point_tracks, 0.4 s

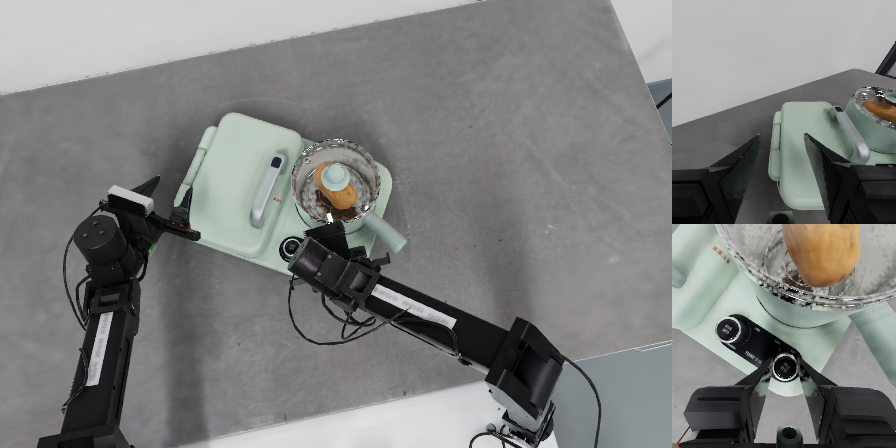R 1 70 1066, -9 -15 99, 97 -23 6, 33. L -277 -62 997, 30 -74 60, 95 31 -9, 55. Camera 1120, 0 -27 -96
0: (343.1, 278.4, 0.948)
1: (322.1, 266.2, 1.065)
2: (350.5, 259.4, 1.068)
10: (136.9, 241.1, 0.925)
11: (192.9, 194.1, 0.994)
12: (152.0, 180.7, 1.000)

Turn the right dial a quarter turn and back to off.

0: (351.7, 274.5, 0.949)
1: (331.8, 265.9, 1.065)
2: (341.2, 260.3, 1.068)
10: (158.2, 245.5, 0.926)
11: (212.7, 198.3, 0.996)
12: (171.6, 184.9, 1.002)
